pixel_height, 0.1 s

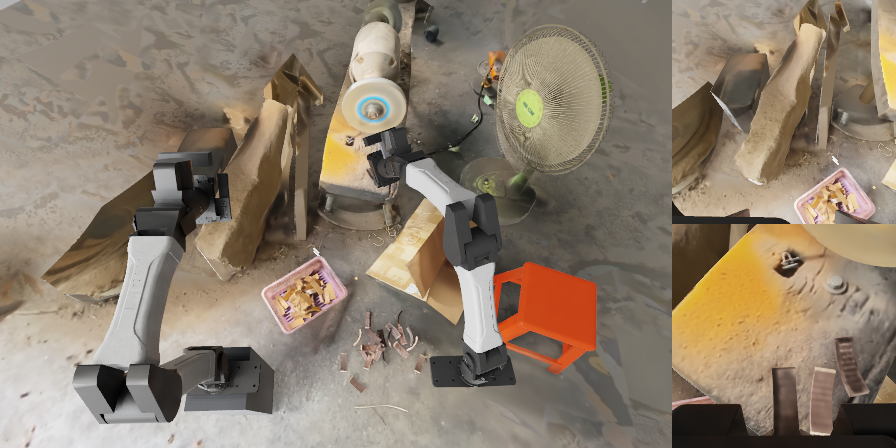R 152 891 647, -26 79 56, 90 -1 43, 19. L -270 702 427, -3 68 74, 100 0 4, 73. Camera 1402, 2 87 49, 100 -2 0

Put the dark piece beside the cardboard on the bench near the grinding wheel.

R373178507505496504481 L211210699500500500500
